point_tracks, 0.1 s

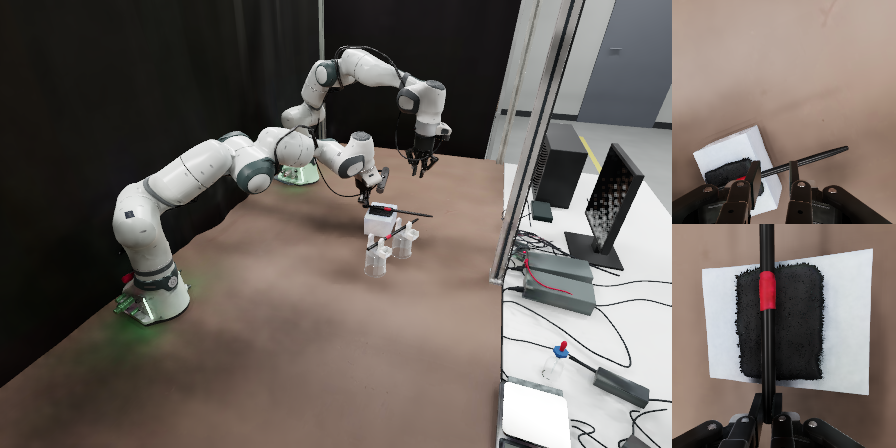R 127 -85 1599, 10 65 75, -31 74 -60, 11. L 333 -205 1518, -4 82 57, 76 40 -51, 27. Camera 854, 0 -86 -52
0: (364.6, 183.2, 1.509)
1: (366.8, 201.4, 1.608)
2: (364.9, 206.5, 1.589)
10: (423.5, 145.4, 1.449)
11: (423.5, 175.2, 1.506)
12: (413.3, 171.4, 1.530)

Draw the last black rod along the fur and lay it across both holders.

0: (362.7, 183.9, 1.511)
1: (364.5, 202.9, 1.607)
2: (363.3, 206.2, 1.595)
10: (423.5, 145.5, 1.449)
11: (423.5, 175.2, 1.506)
12: (413.3, 171.4, 1.530)
